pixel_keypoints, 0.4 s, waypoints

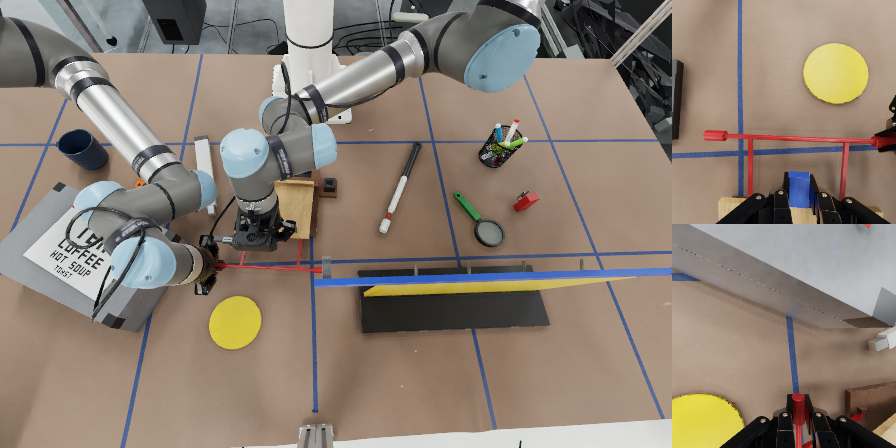R -291 101 764, -1 14 99, 5 -99 14, 17. L -161 47 761, -5 54 84, -100 -5 -3, 25. Camera 804, 5 -41 -91

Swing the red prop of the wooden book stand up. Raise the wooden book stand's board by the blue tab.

R352497421375518434376505432 L425414421427478414436480413
